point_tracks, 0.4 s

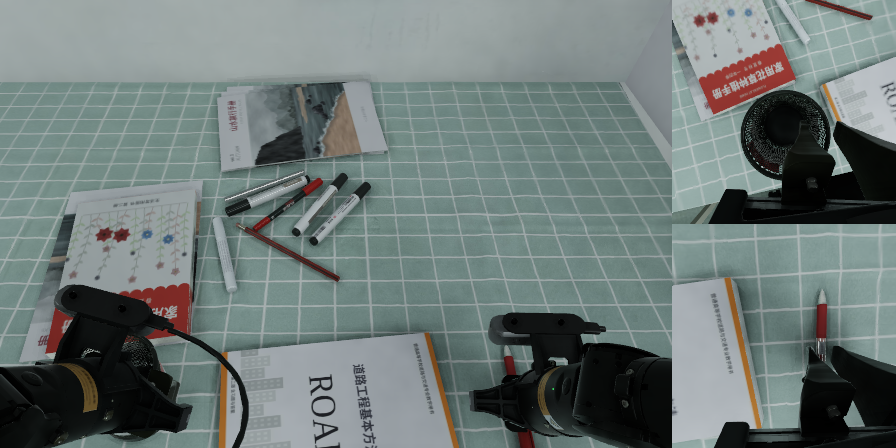R 210 204 547, 2 36 93, 100 2 -3, 23. L -187 164 485, 13 24 96, 96 22 -18, 36. Camera 568, 0 -63 -78
0: (565.6, 401.2, 0.435)
1: (501.5, 402.3, 0.548)
2: (539.3, 403.6, 0.547)
10: (73.0, 399.8, 0.369)
11: (175.7, 394.7, 0.480)
12: (126.5, 379.2, 0.490)

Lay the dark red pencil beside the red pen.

0: (560.9, 359.5, 0.414)
1: (493.1, 369.1, 0.527)
2: (532.0, 368.4, 0.527)
10: (27.4, 380.7, 0.324)
11: (150.7, 376.8, 0.436)
12: (95.6, 362.3, 0.445)
